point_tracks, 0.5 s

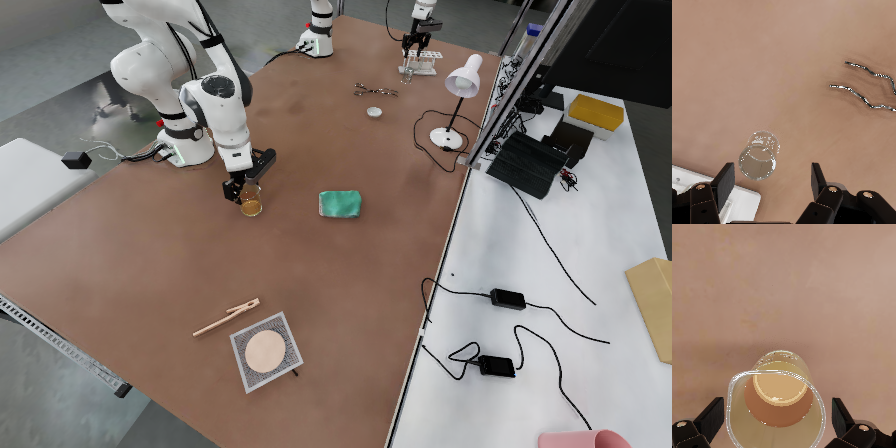R -283 -95 886, -8 58 81, -42 72 -56, 89. L 383 -849 1402, -7 58 81, -94 24 -25, 69. Camera 760, 7 -58 -81
0: (239.9, 165.8, 0.789)
1: (257.3, 183.3, 0.916)
2: (237.0, 205.8, 0.856)
10: (419.3, 28.5, 1.304)
11: (404.1, 56.6, 1.391)
12: (419.4, 55.1, 1.413)

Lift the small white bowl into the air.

0: (247.4, 146.8, 0.763)
1: (264.3, 167.1, 0.890)
2: (245.2, 189.8, 0.829)
10: (419.3, 28.5, 1.305)
11: (404.2, 56.6, 1.391)
12: (419.4, 55.1, 1.413)
